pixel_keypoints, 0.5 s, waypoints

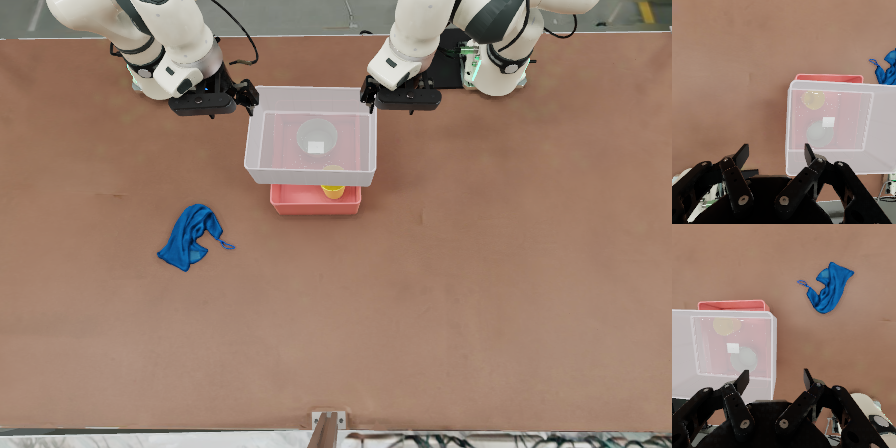R -240 -254 934, 10 31 95, -100 3 9, 89. L 125 -259 923, -7 32 95, -100 -2 -6, 89. Camera 1081, -2 -32 -95

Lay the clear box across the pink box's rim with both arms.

R378288500421335500375339500 L566282502532332502575335502
